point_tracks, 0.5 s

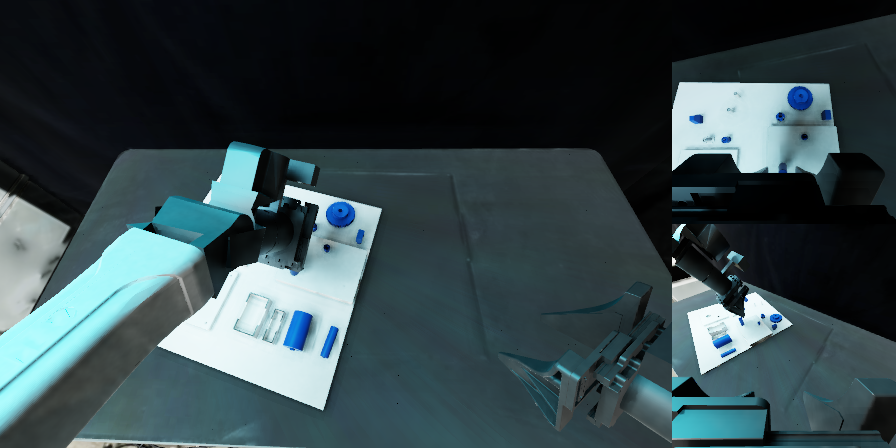R 228 138 340, -46 -33 82, 83 -50 27, 73. L -78 52 495, 20 -1 98, 95 25 -19, 41. Camera 530, -3 -51 -86
0: (677.5, 437.6, 0.241)
1: (503.9, 366.8, 0.327)
2: (555.6, 318.5, 0.352)
10: (257.1, 264.5, 0.377)
11: (306.6, 259.3, 0.489)
12: (273.7, 249.7, 0.500)

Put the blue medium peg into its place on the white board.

0: (677.5, 437.7, 0.241)
1: (503.9, 366.8, 0.327)
2: (555.6, 318.5, 0.352)
10: (263.1, 275.7, 0.403)
11: (308.8, 271.6, 0.514)
12: (277.1, 261.8, 0.526)
